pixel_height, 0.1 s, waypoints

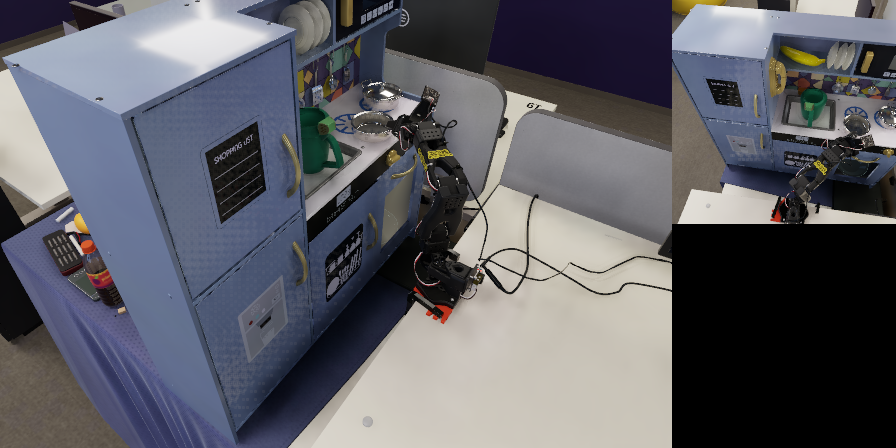R 138 563 916, -16 54 82, 88 46 -13, 34. Camera 751, 0 68 73, 100 0 0

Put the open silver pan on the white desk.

R390135189511475473502
